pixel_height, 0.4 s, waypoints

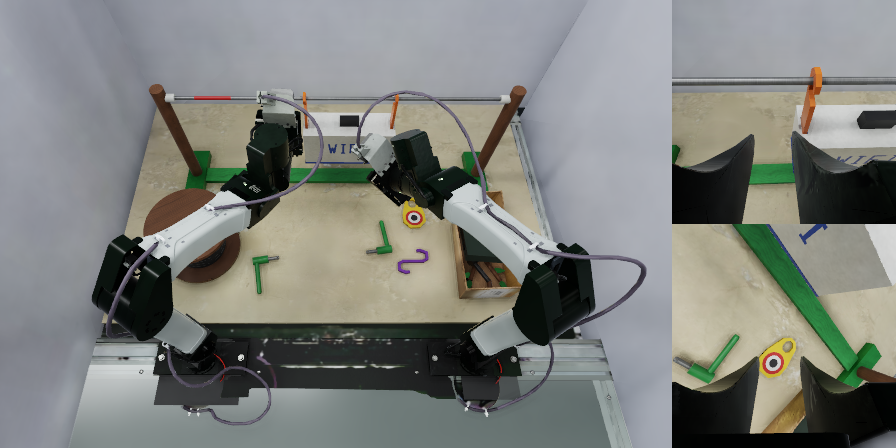R 140 782 533, -29 70 65, 62 -38 69, 36. L -106 673 613, 3 8 100, 100 2 -3, 35. Camera 957, 1 88 48, 100 -1 0

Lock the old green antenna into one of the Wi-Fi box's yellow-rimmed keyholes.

R388209130472468476501 L289131269492506509501
